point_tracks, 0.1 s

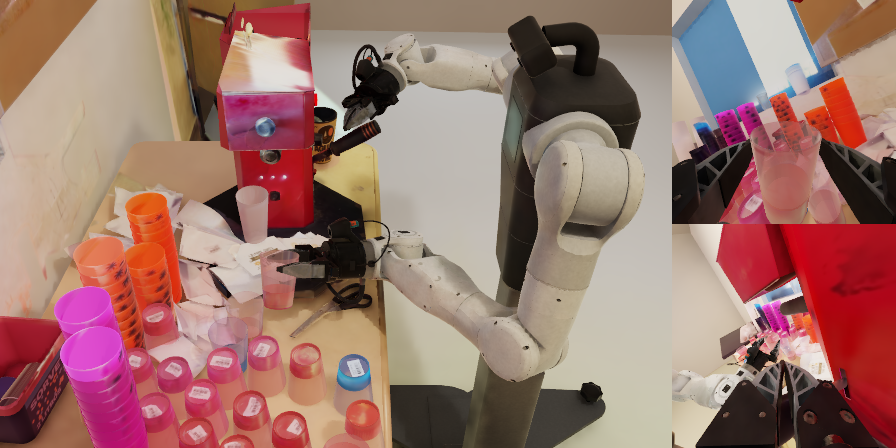R 28 -206 1381, -55 68 -50, -72 -7 69, 0. L -105 77 1193, -95 2 -31, -31 -21 93, 69. Camera 965, 0 -80 -60
0: (378.1, 95.0, 1.440)
1: (352.6, 127.3, 1.374)
2: (345.8, 127.6, 1.388)
10: (340.8, 262.9, 1.231)
11: (273.8, 259.4, 1.235)
12: (284.7, 272.2, 1.152)

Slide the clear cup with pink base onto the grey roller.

0: (378.1, 94.9, 1.440)
1: (352.7, 127.3, 1.374)
2: (345.8, 127.6, 1.388)
10: (339.1, 253.5, 1.231)
11: (272.7, 250.1, 1.229)
12: (282.3, 254.7, 1.156)
